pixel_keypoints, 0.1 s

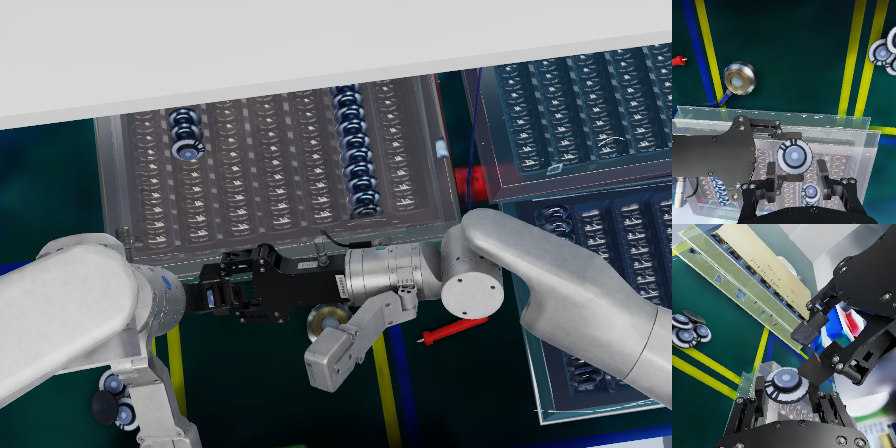R -117 68 867, -97 10 20, -20 -80 -57, 39. L -130 76 817, 15 9 98, -97 20 13, 38. Camera 1021, 0 -22 -98

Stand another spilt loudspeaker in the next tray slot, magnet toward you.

R500582500394622496381570504 L329615519348624515396608517
